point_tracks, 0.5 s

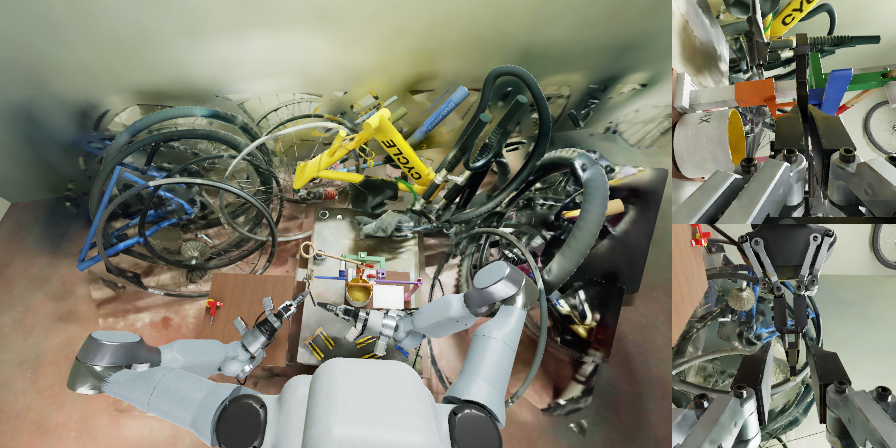R -52 263 1010, -95 -30 7, 4 -36 -93, 24. L -93 224 1022, 73 -63 28, 4 -36 -93, 6. Camera 1187, -1 -46 -89
0: (355.4, 316.3, 1.001)
1: (320.2, 305.5, 1.030)
2: (320.2, 303.8, 0.989)
10: (279.5, 317.5, 0.989)
11: (307.7, 291.1, 1.010)
12: (308.0, 292.3, 1.034)

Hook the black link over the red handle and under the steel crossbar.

0: (351.3, 314.8, 1.003)
1: (316.3, 303.9, 1.032)
2: (316.1, 302.2, 0.990)
10: (279.5, 317.6, 0.988)
11: (307.7, 291.3, 1.012)
12: (307.9, 292.3, 1.031)
